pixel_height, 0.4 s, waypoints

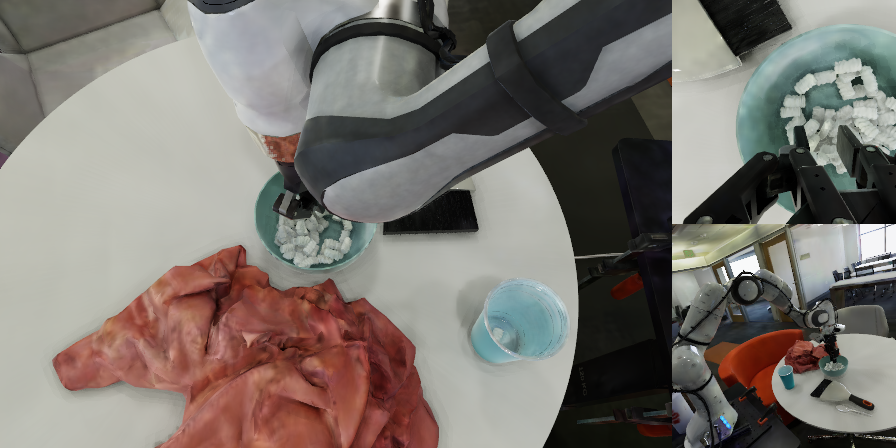R -17 515 299, 14 99 10, -48 15 -86, 28. Camera 606, 0 89 45, 100 0 0

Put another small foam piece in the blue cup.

R331194091503519495501
